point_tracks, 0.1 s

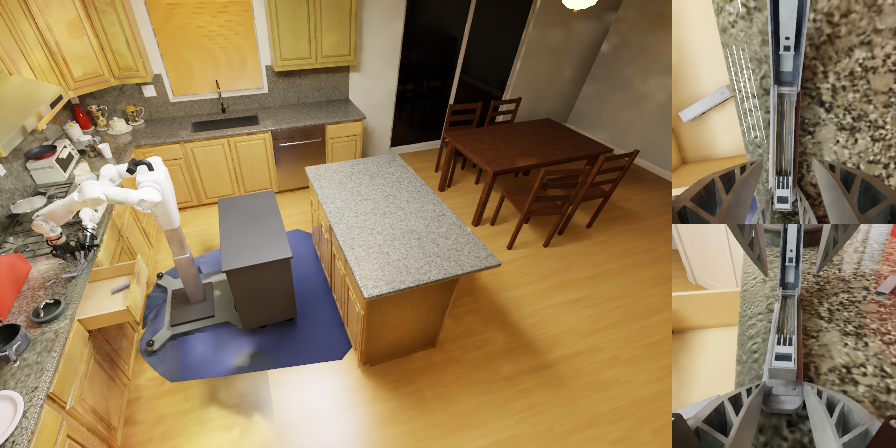R -1508 222 1986, 13 93 -34, -99 10 -11, 27. L -1505 213 1898, 0 78 63, -99 9 -11, 33. Camera 1444, 0 -77 -64
0: (87.9, 242.0, 2.027)
1: (89.7, 260.5, 1.989)
2: (81.3, 261.3, 1.984)
10: (63.3, 245.7, 1.822)
11: (69.3, 261.6, 1.895)
12: (79.1, 260.6, 1.901)

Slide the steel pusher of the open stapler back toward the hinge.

0: (87.9, 242.0, 2.029)
1: (87.2, 260.8, 1.989)
2: (83.6, 261.1, 1.987)
10: (64.5, 243.5, 1.835)
11: (70.5, 259.3, 1.907)
12: (80.1, 258.4, 1.913)
